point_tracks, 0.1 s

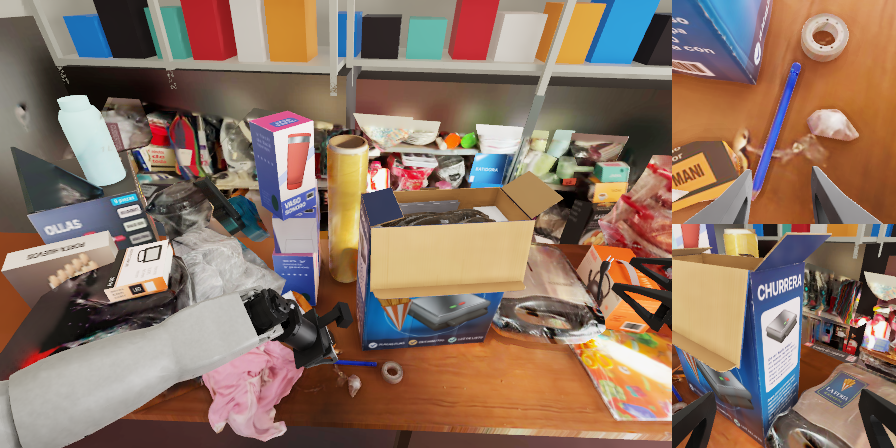R 495 87 557, -65 -38 66, 76 -38 53, 89. L -13 273 711, 54 57 62, 23 61 -76, 37. Base. Camera 711, 0 -82 -58
0: (733.5, 316.1, 0.478)
1: (620.8, 291.6, 0.528)
2: (639.5, 261.7, 0.586)
10: (295.7, 330.8, 0.636)
11: (332.9, 363.9, 0.689)
12: (327.2, 340.1, 0.732)
base: (0.000, 0.000, 0.000)

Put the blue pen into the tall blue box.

0: (733.5, 316.0, 0.478)
1: (620.9, 291.6, 0.528)
2: (639.6, 261.7, 0.586)
10: (304.7, 327.3, 0.652)
11: (338.6, 361.5, 0.703)
12: (335.9, 341.3, 0.740)
